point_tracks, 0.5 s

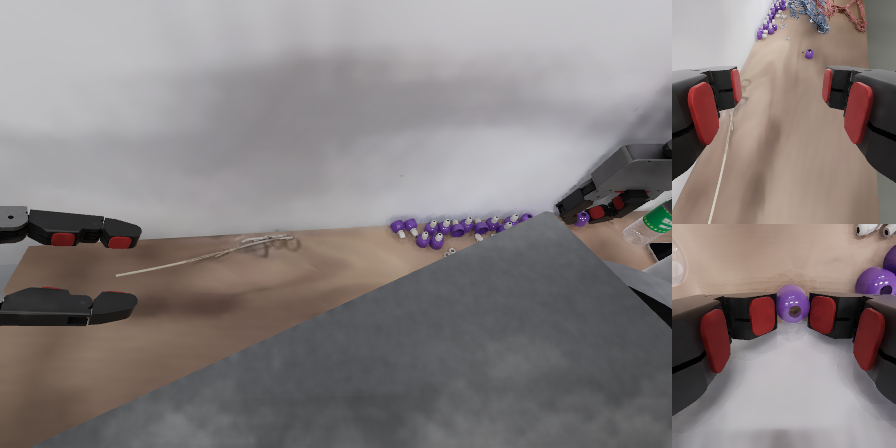R 695 -16 909, 1 46 89, -100 -1 2, 8. L -338 73 517, 77 16 62, 24 83 -50, 106. Base. Head -25 55. Camera 778, -1 -55 -84
0: (612.7, 195.5, 0.802)
1: (585.7, 218.5, 0.908)
2: (575.7, 218.4, 0.909)
10: (24.9, 263.1, 0.442)
11: (123.0, 306.5, 0.485)
12: (130.0, 235.9, 0.549)
base: (0.000, 0.000, 0.000)
head: (-0.436, 0.959)

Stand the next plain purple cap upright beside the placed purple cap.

0: (619.4, 189.6, 0.782)
1: (589.3, 213.6, 0.889)
2: (582.1, 213.5, 0.889)
10: (24.9, 263.2, 0.442)
11: (123.1, 306.4, 0.486)
12: (130.0, 236.0, 0.549)
head: (-0.434, 0.957)
